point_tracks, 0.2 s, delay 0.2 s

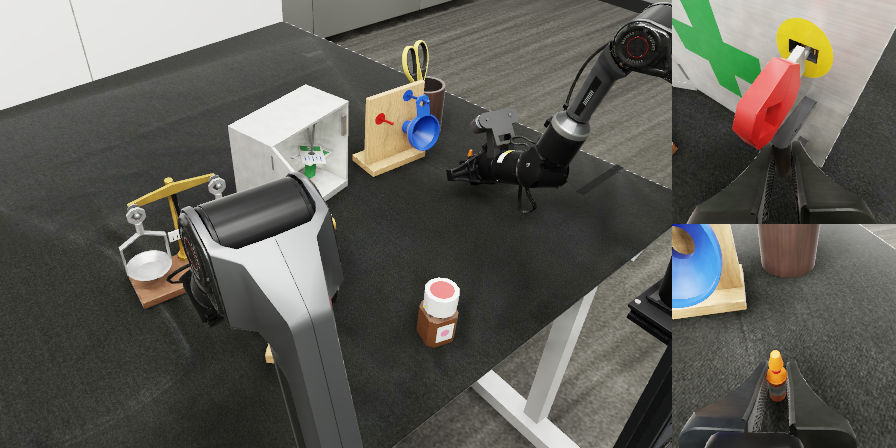R 255 -115 1157, -31 -13 94, 93 -23 28, 13. L -47 67 873, 38 -3 92, 89 29 -36, 11. Camera 685, -1 -77 -64
0: (504.9, 166.4, 1.044)
1: (461.4, 165.7, 1.153)
2: (476.4, 162.2, 1.162)
10: (262.3, 279.7, 0.762)
11: (312.7, 273.4, 0.867)
12: (294.2, 266.6, 0.878)

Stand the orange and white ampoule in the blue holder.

0: (504.7, 159.0, 1.017)
1: (458.4, 160.5, 1.123)
2: (470.2, 157.1, 1.132)
10: (262.0, 278.5, 0.763)
11: (310.0, 271.9, 0.870)
12: (295.1, 266.4, 0.879)
